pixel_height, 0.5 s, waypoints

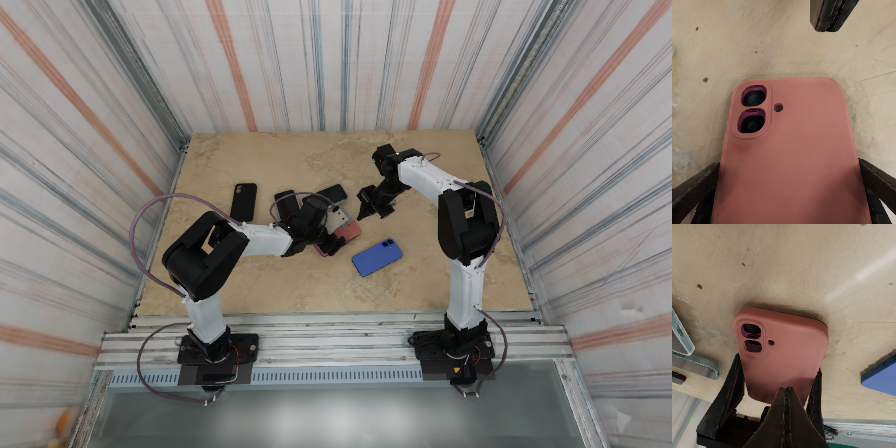R 72 779 468, -51 85 -15, 59 21 -78, 0. L 4 826 441, 57 71 42, 58 1 -81, 75. Camera 849, 0 87 50, 100 0 0

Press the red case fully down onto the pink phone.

R352221064502504501500 L333240006497499501479
